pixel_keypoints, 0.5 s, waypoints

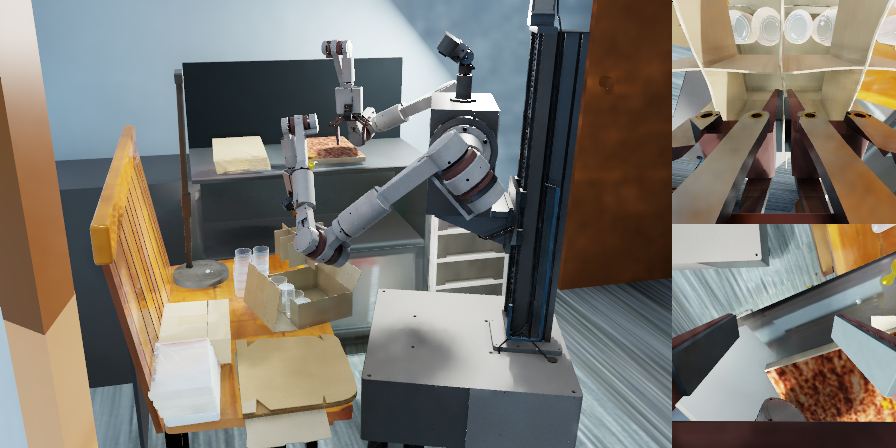R 51 -267 2230, 5 94 33, -98 -1 17, 78. L -81 30 1866, 16 90 41, -49 -29 82, 1. Camera 897, 0 -94 -34

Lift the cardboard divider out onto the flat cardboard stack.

R514329500529382500501382500 L444493407453553410455555413
